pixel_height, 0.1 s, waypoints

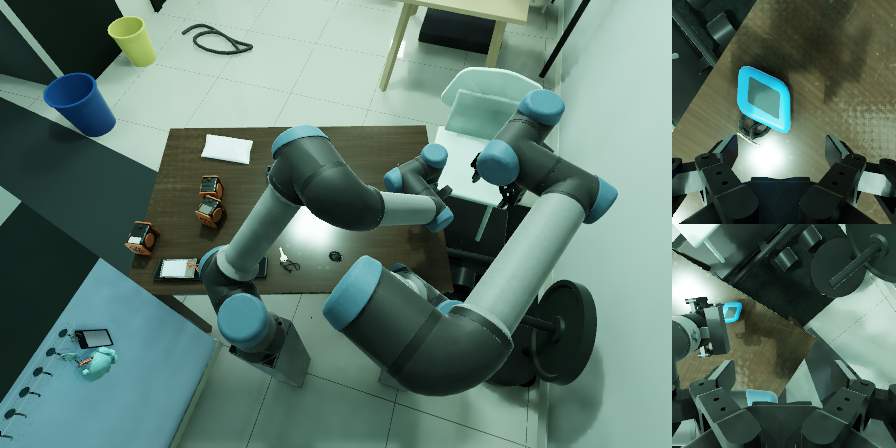R 384 773 504, 2 100 0, 53 -1 -85, 85. L 280 1103 663, 0 100 0, -79 1 -61, 78. Camera 1172, -1 88 47, 100 1 0

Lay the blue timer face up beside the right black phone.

L425210057500504500499
